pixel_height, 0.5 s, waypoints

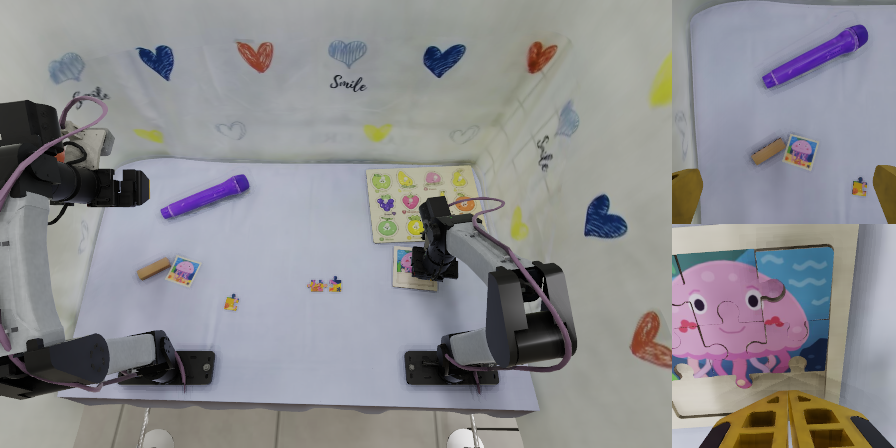R 231 882 324, 0 100 0, 99 0 -13, 0. L -399 599 381, 0 89 47, 100 -1 1, 94. Camera 907, 1 89 46, 100 -1 0

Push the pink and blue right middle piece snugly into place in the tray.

R425276016500500500500 L113190308
